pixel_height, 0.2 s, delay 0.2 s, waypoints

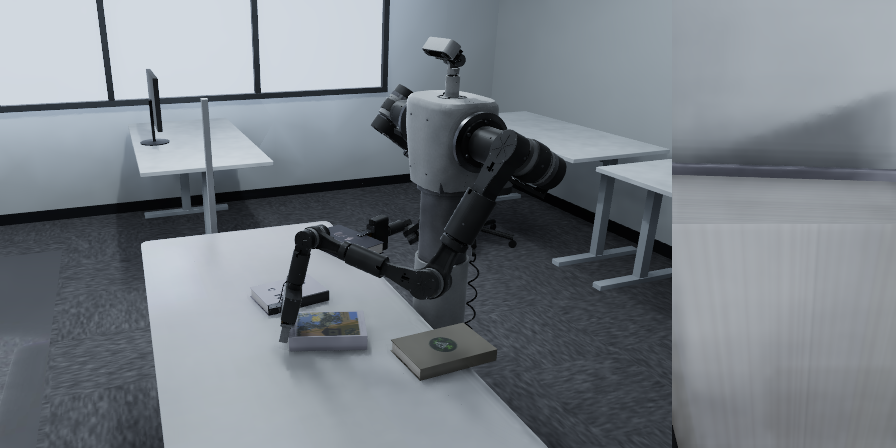R 100 907 2292, -70 0 -71, 0 100 0, 44. L -147 892 1559, -22 97 -1, -4 0 100, 80. Camera 929, 0 34 94, 100 0 0

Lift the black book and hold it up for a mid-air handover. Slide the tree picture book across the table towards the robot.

R361241021500499499456 L309332037502479487500
